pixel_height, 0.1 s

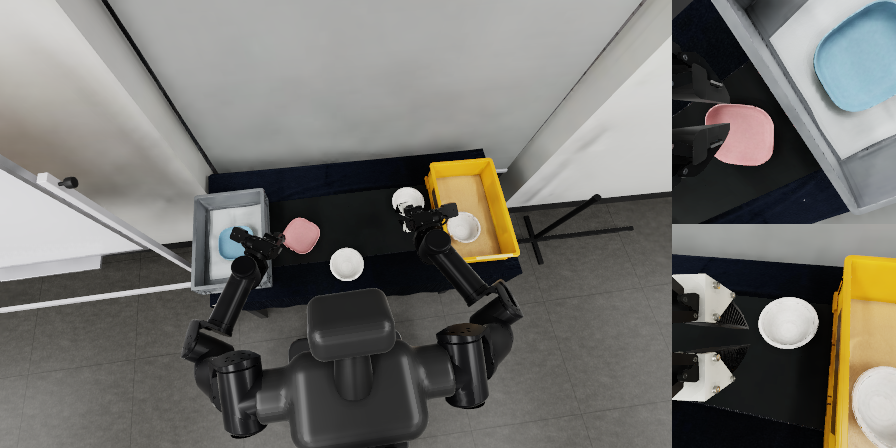R 232 1358 542, -11 90 42, 23 43 -87, 26. L -235 1349 418, 14 94 32, 39 -35 85, 25. Camera 1477, -2 94 35, 100 2 0

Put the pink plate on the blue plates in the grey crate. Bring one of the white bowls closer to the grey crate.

R404215116500505500501 L284246118499504500501
